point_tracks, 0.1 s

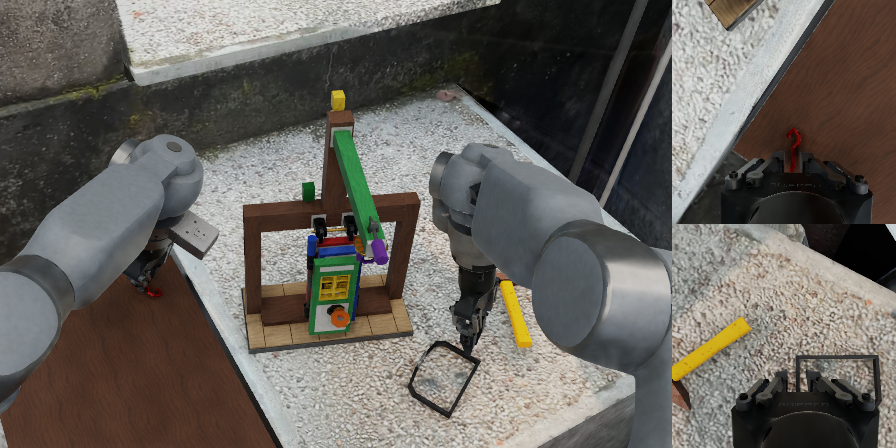R 199 176 1041, 8 77 63, -52 57 -64, 22. L -297 93 1110, -27 50 82, -45 69 -57, 18. Camera 869, 7 -72 -69
0: (476.2, 285.9, 0.966)
1: (477.9, 335.4, 1.054)
2: (466.6, 354.9, 1.028)
10: (149.3, 247.7, 1.012)
11: (137.5, 293.0, 1.100)
12: (152.0, 275.0, 1.121)

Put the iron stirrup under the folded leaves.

0: (474.8, 292.4, 0.974)
1: (476.0, 341.4, 1.062)
2: (465.1, 360.3, 1.036)
10: (149.4, 247.7, 1.012)
11: (137.4, 293.1, 1.100)
12: (152.1, 274.9, 1.121)
